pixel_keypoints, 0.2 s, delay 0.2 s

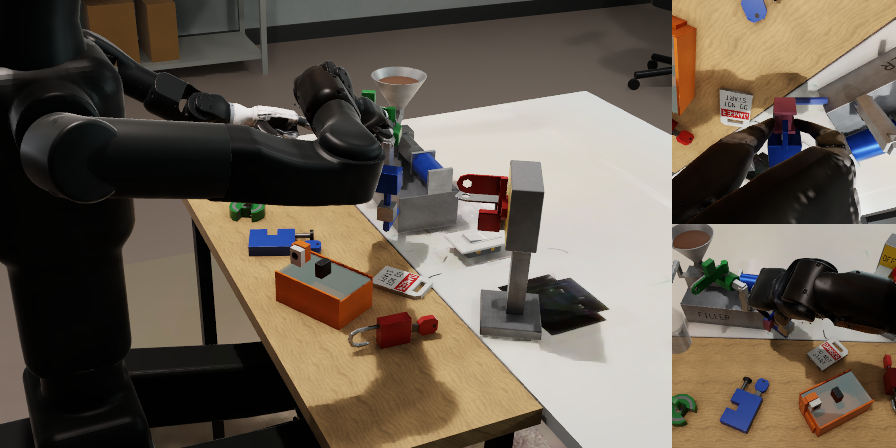R 45 -83 1451, 25 87 41, 30 -48 83, 17, tips 15 91 168, 13 126 188, 6 91 124, -9 97 116, -31 110 118. L -59 -155 1717, 70 64 -30, 63 -37 68, 91, tips -15 72 164, -15 176 167, -3 111 116, 11 112 111, 34 113 109. Camera 768, 0 -88 -48

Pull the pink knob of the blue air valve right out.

R496326504511429508515422498i500500500 L430330500489370501451398499t500500500i500500500
